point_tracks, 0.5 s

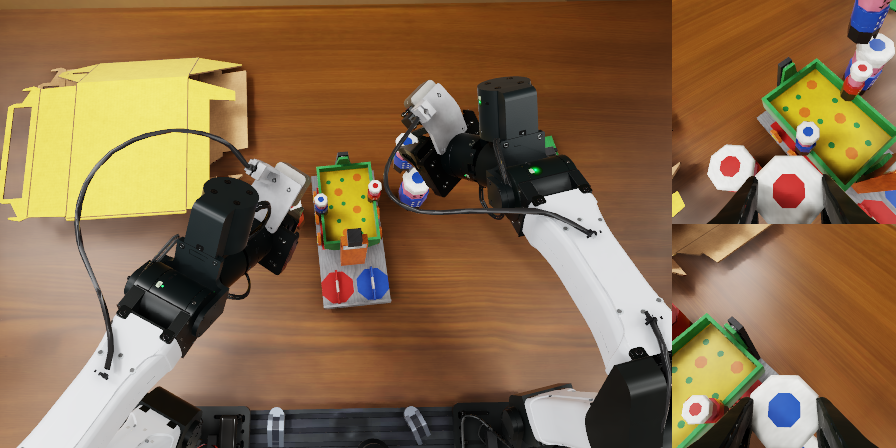R 107 -112 801, -54 -26 80, 68 -70 23, 31. L -66 -21 763, 40 -40 82, 83 54 -15, 31. Camera 917, 0 -31 -95
0: (475.1, 159.0, 0.705)
1: (400.4, 157.0, 0.795)
2: (423.8, 132.8, 0.807)
10: (237.7, 247.2, 0.665)
11: (302.2, 218.5, 0.760)
12: (271.0, 198.3, 0.767)

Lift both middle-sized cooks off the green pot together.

0: (517.2, 210.9, 0.678)
1: (435.1, 198.1, 0.766)
2: (453.0, 176.6, 0.774)
10: (218.6, 265.9, 0.725)
11: (278.8, 237.1, 0.820)
12: (257.1, 221.2, 0.826)
